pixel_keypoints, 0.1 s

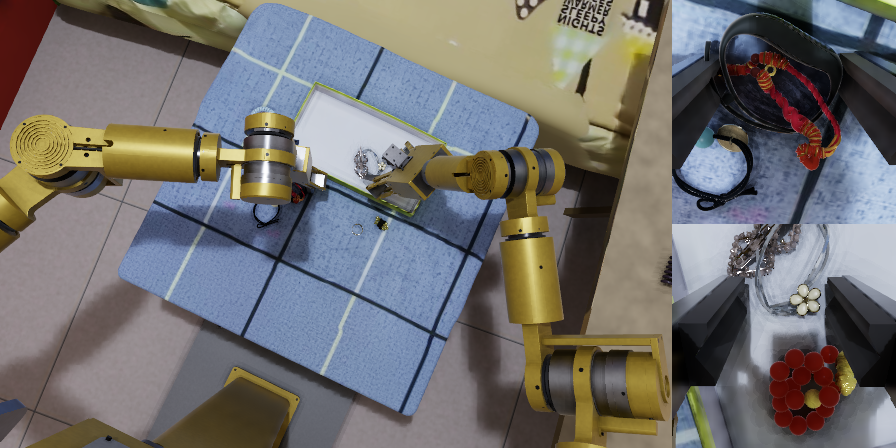R 83 -103 1062, -30 -11 95, 66 -74 12, 43. L -82 -76 1069, 0 12 99, 99 14 -2, 59. Camera 1057, 0 -15 -99

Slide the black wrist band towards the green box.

R569421500531439500555400500 L452421500477445500439438500
